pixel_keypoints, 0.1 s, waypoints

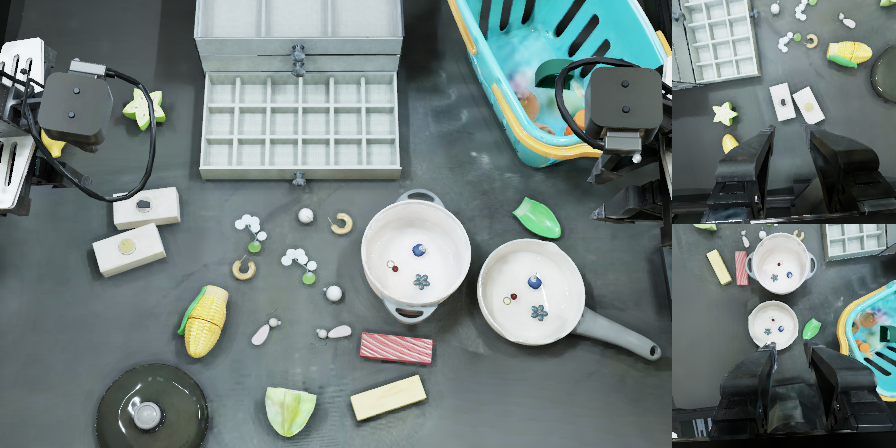R 230 -24 687, -44 29 85, 9 -93 37, 25. L -239 -58 758, 39 27 88, -7 96 -26, 25. Camera 850, 1 -36 -93

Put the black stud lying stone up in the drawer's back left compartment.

R870381500765492501763428499 L214351550260459553283403550
